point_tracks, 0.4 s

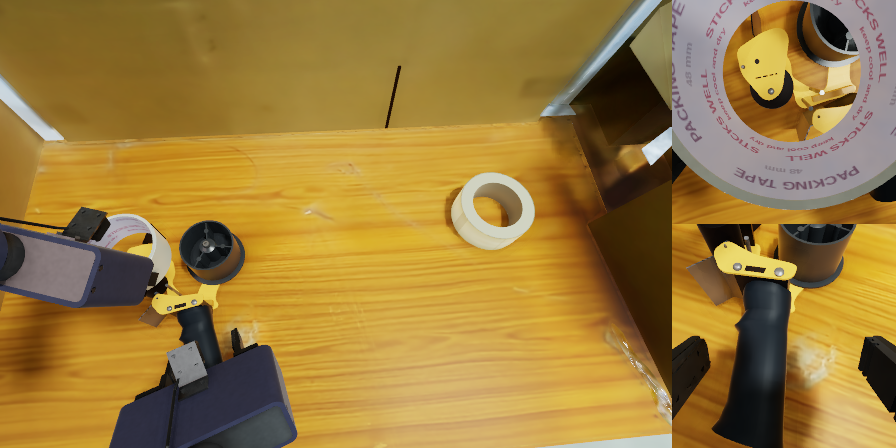R -148 147 444, -29 -28 92, 91 -36 18, 67. L -249 52 438, 2 19 98, 98 21 -6, 77. Camera 575, 4 -40 -92
0: (203.7, 435.1, 0.334)
1: (168.1, 369.8, 0.436)
2: (242.7, 337.5, 0.452)
10: (29.1, 260.3, 0.320)
11: (154.8, 279.9, 0.435)
12: (73.2, 260.8, 0.441)

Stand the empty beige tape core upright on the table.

0: (321.9, 338.1, 0.337)
1: (257.5, 324.4, 0.438)
2: (319.4, 278.1, 0.459)
10: (-17.6, 309.2, 0.306)
11: (96.2, 299.1, 0.428)
12: (41.5, 313.7, 0.419)
